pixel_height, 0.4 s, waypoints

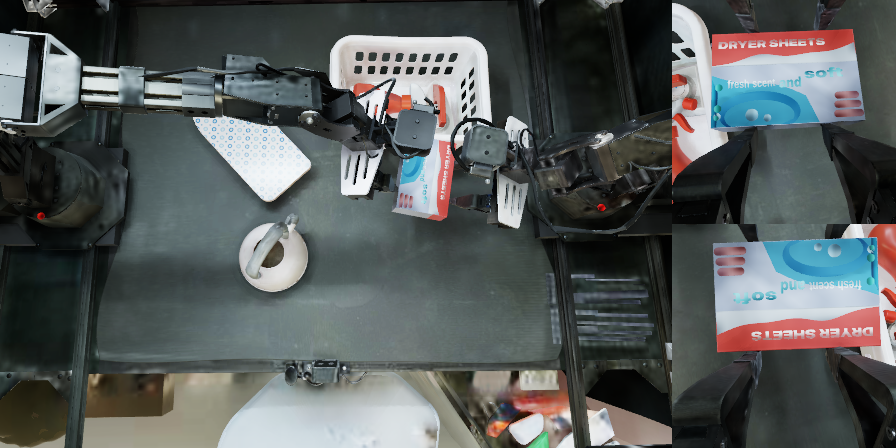R 186 658 202, -58 80 11, 17 -2 99, 48. L 90 651 222, 58 81 -10, -18 0 -98, 51. Camera 806, 0 98 20, 100 0 0

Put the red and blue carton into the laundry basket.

R448144159498498500501 L392136162499497501499
